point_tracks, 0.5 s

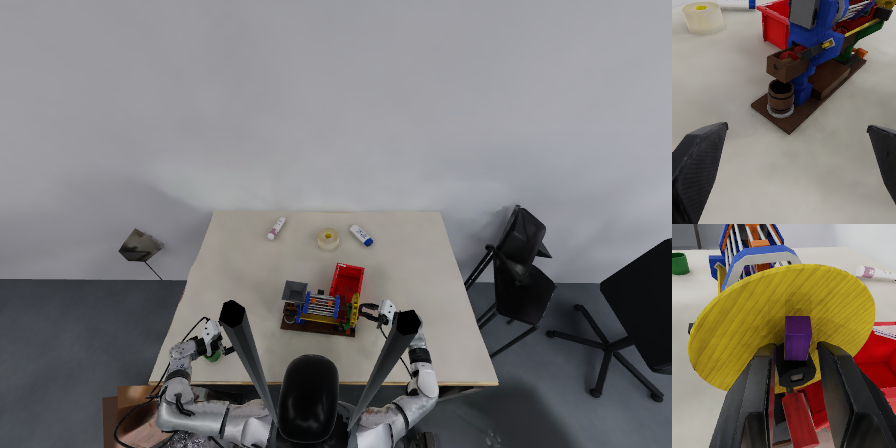R 92 295 938, -92 -18 36, 36 -76 54, 21. L -310 342 883, 78 -19 59, 57 61 -55, 81. Camera 1061, 1 -65 -76
0: (397.6, 320.5, 0.895)
1: (360.9, 315.5, 0.926)
2: (364.5, 304.4, 0.949)
10: (200.1, 346.7, 0.811)
11: (246.2, 343.1, 0.855)
12: (234.4, 317.2, 0.910)

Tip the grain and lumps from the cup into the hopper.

0: (397.8, 320.0, 0.893)
1: (361.0, 314.9, 0.925)
2: (364.7, 303.9, 0.947)
10: (200.2, 346.7, 0.811)
11: (246.3, 343.3, 0.855)
12: (234.5, 317.1, 0.911)
